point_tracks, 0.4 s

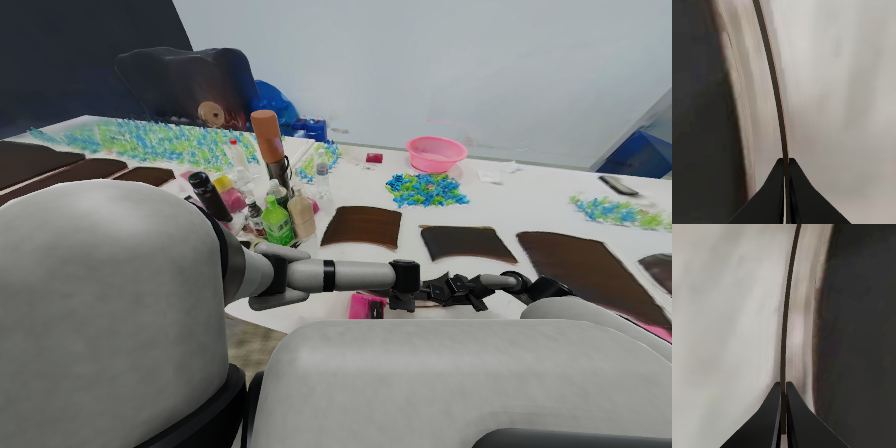R 342 250 616, -56 64 53, -15 -71 69, 3. L 201 251 614, 20 71 68, -20 70 -68, 3. Base. Camera 632, -1 -70 -72
0: (482.1, 285.8, 0.552)
1: (447.5, 307.6, 0.608)
2: (443.6, 300.4, 0.624)
10: (401.7, 285.3, 0.533)
11: (400.7, 308.1, 0.607)
12: (400.5, 301.0, 0.622)
base: (0.000, 0.000, 0.000)

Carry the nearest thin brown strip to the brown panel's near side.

0: (484.8, 279.8, 0.538)
1: (448.3, 301.6, 0.596)
2: (444.9, 295.2, 0.610)
10: (401.7, 278.8, 0.521)
11: (400.5, 302.0, 0.597)
12: (400.3, 295.6, 0.611)
